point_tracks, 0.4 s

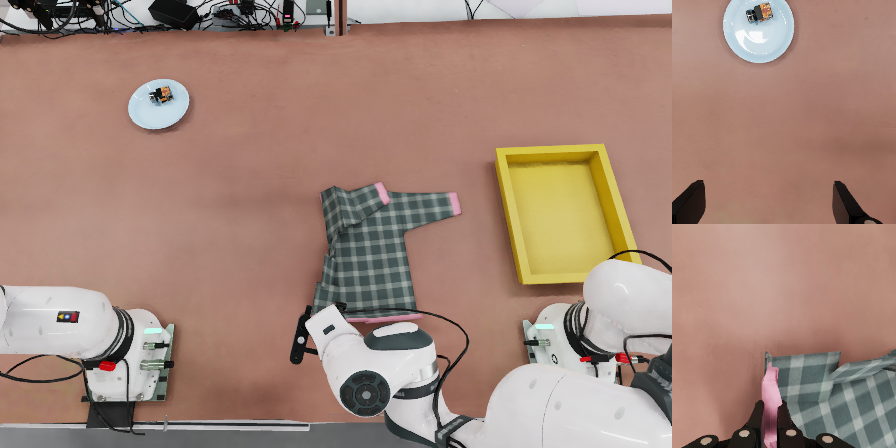R -18 222 914, -18 -5 98, 22 -97 0, 12. L -472 -361 732, 1 40 91, 100 -7 1, 89. Camera 1028, -2 -36 -93
0: (338.1, 338.9, 0.797)
1: (326.7, 328.4, 0.915)
2: (329.8, 314.9, 0.914)
10: (29.9, -40.5, 0.622)
11: (106.7, 24.0, 0.733)
12: (46.7, 27.6, 0.731)

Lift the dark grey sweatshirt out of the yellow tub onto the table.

0: (308.9, 361.8, 0.808)
1: (303.4, 348.5, 0.930)
2: (308.0, 323.9, 0.922)
